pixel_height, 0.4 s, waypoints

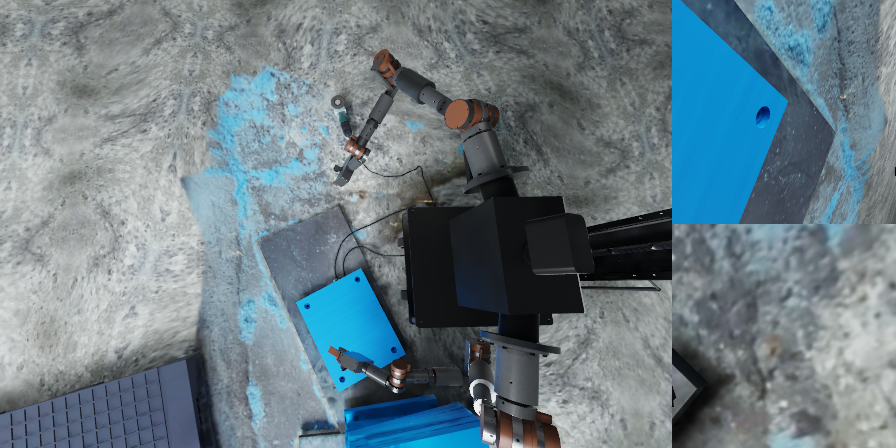R 20 1336 525, -37 93 2, 41 14 90, 72. L 7 1279 -278, -77 56 30, -52 -83 20, 67. Camera 1497, 0 98 21, 100 0 0

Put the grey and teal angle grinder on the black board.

R341148155504538495501 L337351218500500500498
